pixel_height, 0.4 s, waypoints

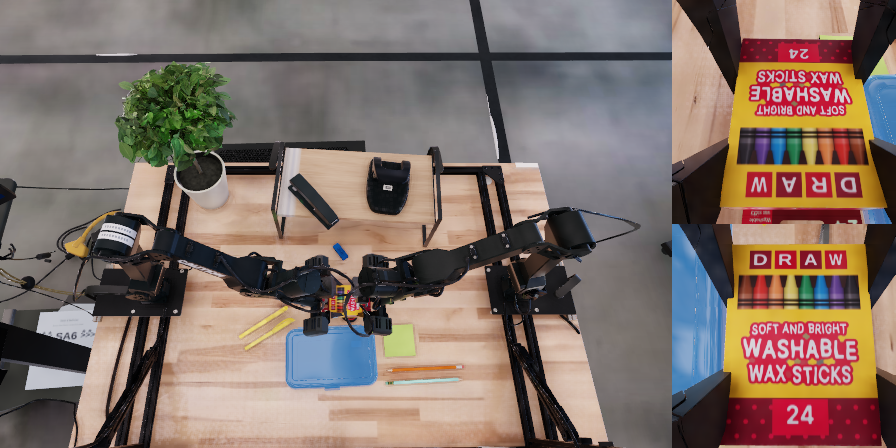R 67 953 247, -50 87 1, 0 -1 100, 64. L 16 955 247, 74 67 0, 1 0 -100, 65. Camera 1051, 1 91 42, 100 -1 0

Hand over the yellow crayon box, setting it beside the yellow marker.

R360300098500500500516 L339301095500500500488
